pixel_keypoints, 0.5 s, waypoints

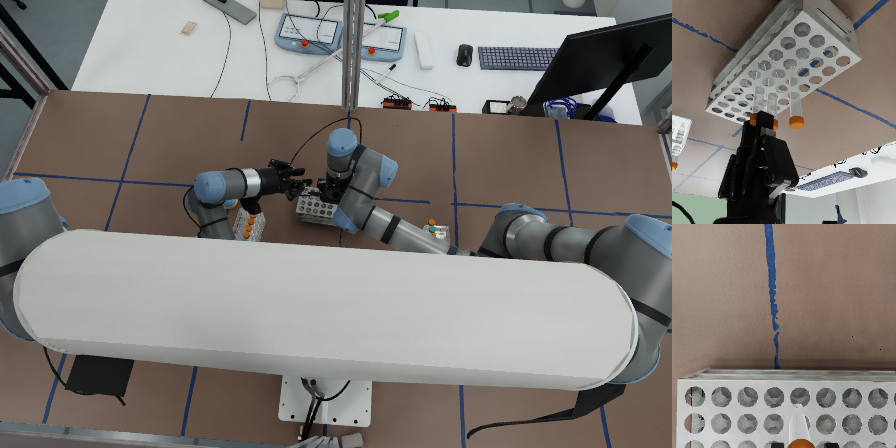R 7 -81 1423, -3 43 90, -99 -15 4, 29. L -93 -136 1296, 72 -16 67, -51 -78 36, 36. Camera 1394, 0 -42 -91

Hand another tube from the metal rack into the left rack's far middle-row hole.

R504436502509465502497463502 L435436500463418501474443499
